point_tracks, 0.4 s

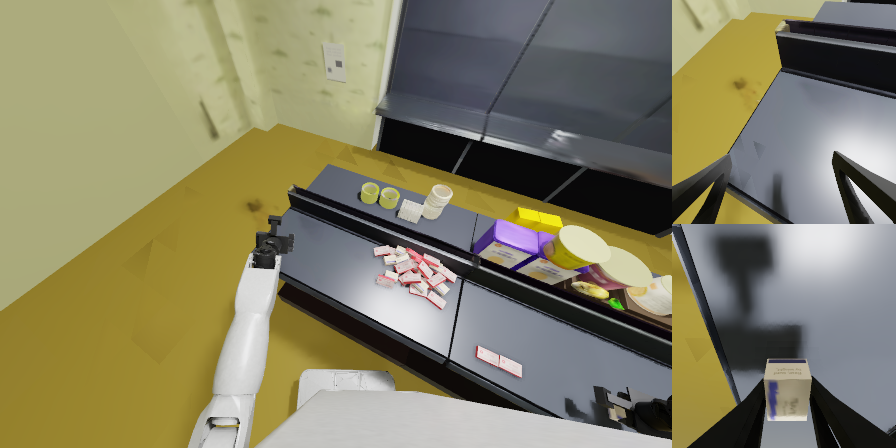R 843 561 632, 17 63 76, 43 -74 52, 36. L -227 47 847, -6 -29 96, 99 11 10, 89. Base. Camera 896, 0 -58 -82
0: (662.3, 416.2, 0.541)
1: (624.8, 426.1, 0.617)
2: (619.8, 403.2, 0.646)
10: (271.6, 247.8, 0.732)
11: (292.4, 237.2, 0.852)
12: (264.4, 234.4, 0.842)
base: (0.000, 0.000, 0.000)

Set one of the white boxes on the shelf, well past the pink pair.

0: (655.9, 415.4, 0.551)
1: (619.5, 424.6, 0.628)
2: (615.0, 403.1, 0.656)
